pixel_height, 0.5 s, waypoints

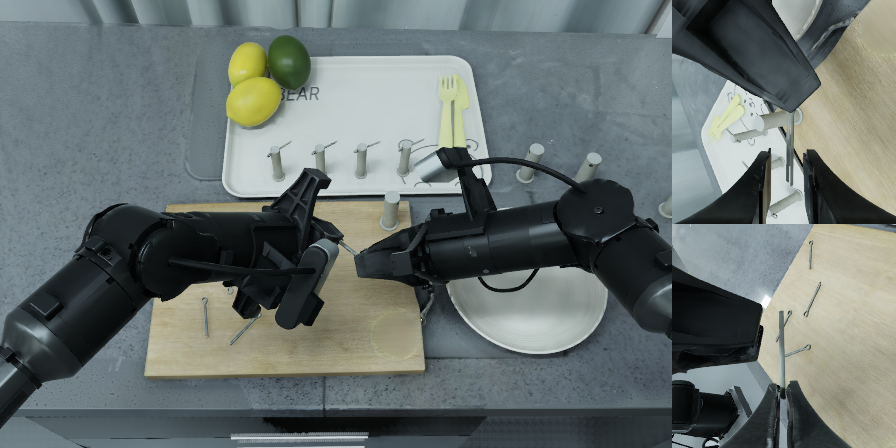R 31 552 283, -86 50 10, 47 70 54, 3. L -13 536 297, 59 69 42, -45 71 -54, 14. Camera 705, 0 86 51, 100 1 0

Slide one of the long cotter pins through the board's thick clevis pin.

R414250115532504474497 L355234134448469460518
